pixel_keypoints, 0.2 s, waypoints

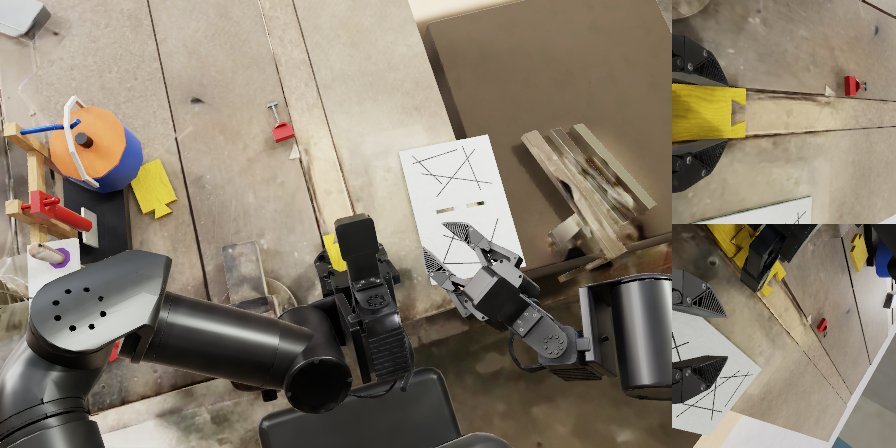R 154 26 824, -45 -50 74, 63 -77 -13, 41. L 16 45 883, -16 -34 93, 97 -24 7, 57. Camera 890, 0 -25 -97

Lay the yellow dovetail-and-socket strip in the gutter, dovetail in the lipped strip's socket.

R658596500591548499616504500 L525593510521540507500547511
